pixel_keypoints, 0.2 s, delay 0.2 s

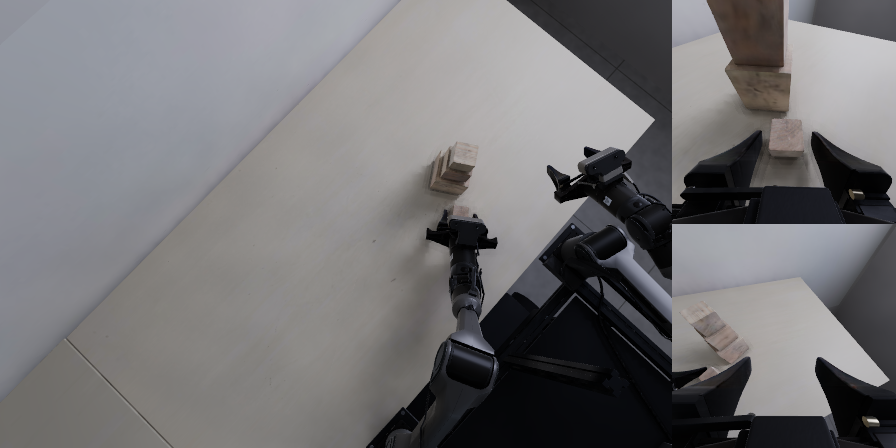R 492 -129 1141, -33 -58 74, 90 -44 6, 83. L 299 -15 1314, 11 -69 72, 99 14 -2, 65. Camera 1321, 0 -18 -98

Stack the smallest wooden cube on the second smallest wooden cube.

R773454500710425500755392500 L626541502640491501605483502
